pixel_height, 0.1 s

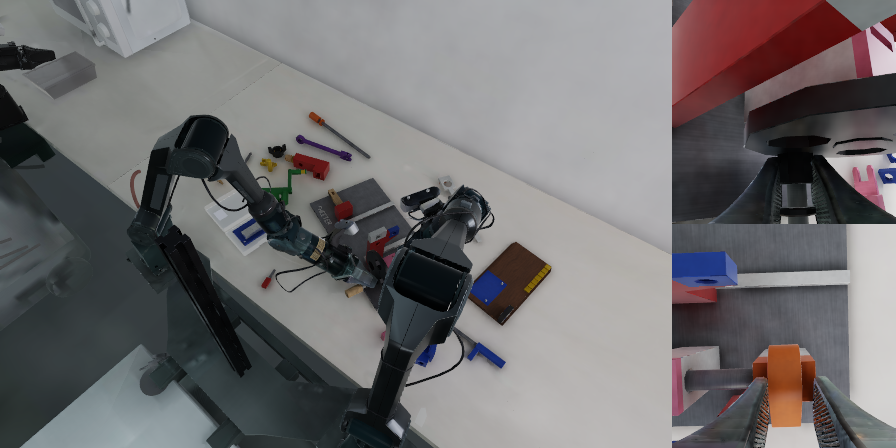R 190 808 521, -14 95 26, 89 1 45, 25. L 71 868 473, 81 55 -19, 34 -71 -62, 18. Camera 907, 0 81 58, 100 0 0

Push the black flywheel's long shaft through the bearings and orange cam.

R422245100501499500506 L368280038500500500482
